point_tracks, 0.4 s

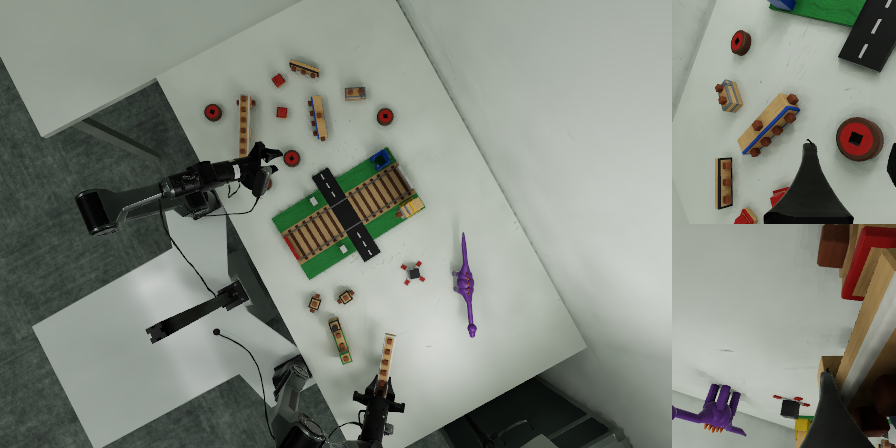R 137 461 1251, 25 -54 80, -97 -17 19, 31. L -171 -177 1205, 70 -27 66, -33 70 63, 47. Camera 1331, 0 -4 -100
0: (375.4, 418.1, 1.155)
1: (391.3, 383.2, 1.246)
2: (374.1, 379.0, 1.256)
10: (239.4, 169.3, 1.125)
11: (272.7, 170.6, 1.226)
12: (278.3, 151.6, 1.183)

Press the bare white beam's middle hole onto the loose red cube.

0: (376.8, 416.8, 1.159)
1: (387.5, 381.1, 1.254)
2: (380.8, 379.4, 1.258)
10: (239.4, 169.4, 1.125)
11: (272.7, 170.6, 1.226)
12: (278.3, 151.6, 1.183)
